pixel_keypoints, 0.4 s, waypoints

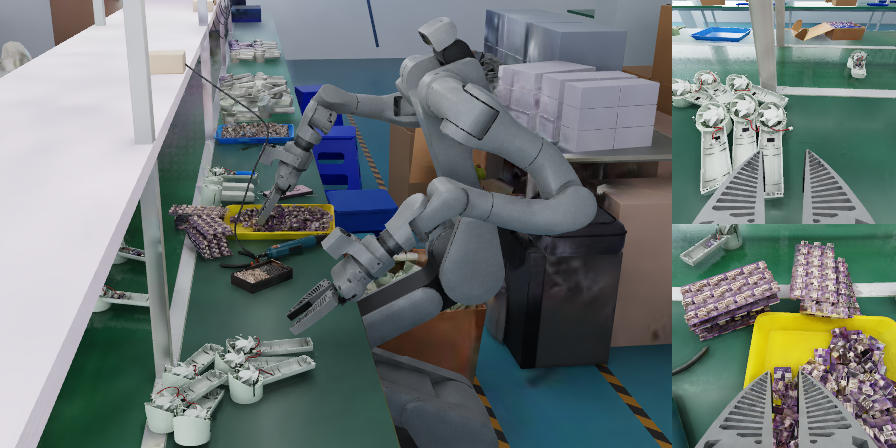R -215 -20 2287, -49 83 26, -8 -34 94, 33. L -83 200 1632, -76 64 11, -16 -34 93, 53. Base. Camera 822, 0 -94 -34

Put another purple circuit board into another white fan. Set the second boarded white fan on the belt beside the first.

R446438500426495498426484502 L511595495465641495472667492 B500500500
